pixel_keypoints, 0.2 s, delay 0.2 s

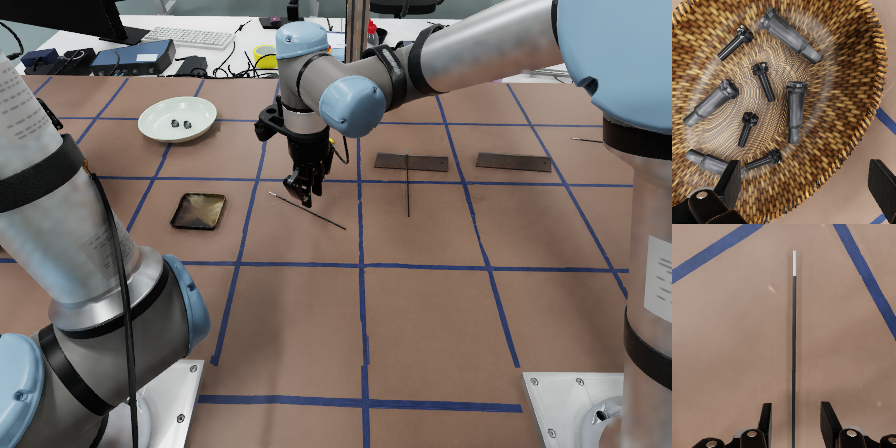R -50 -57 757, -1 65 76, 53 -64 56, 37. L -604 -130 737, -1 65 76, 75 -50 43, 88. Camera 591, 1 -65 -76

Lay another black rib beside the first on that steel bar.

R468405541464481539477459533 L160324500232386502169422498
